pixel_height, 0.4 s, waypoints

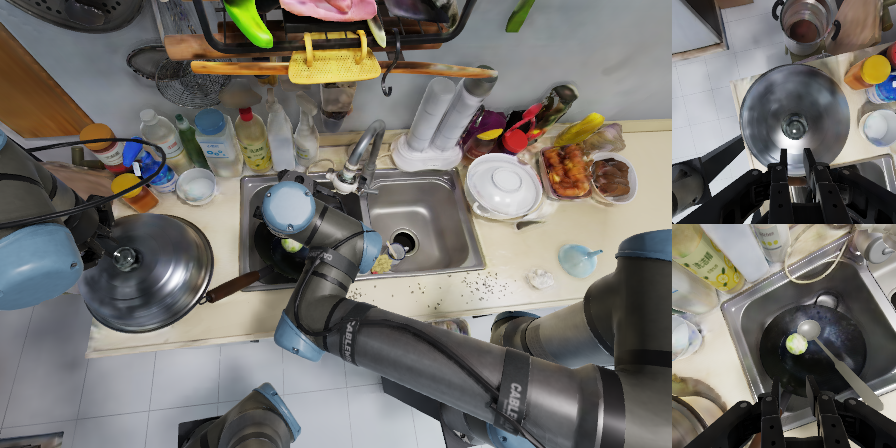R -70 693 284, -9 95 31, 94 18 -28, 32. L -374 563 177, -12 99 1, 10 0 100, 22. Camera 863, 7 92 39, 100 -8 0

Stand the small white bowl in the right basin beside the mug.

R238206148500500500499 L043252302500499500500
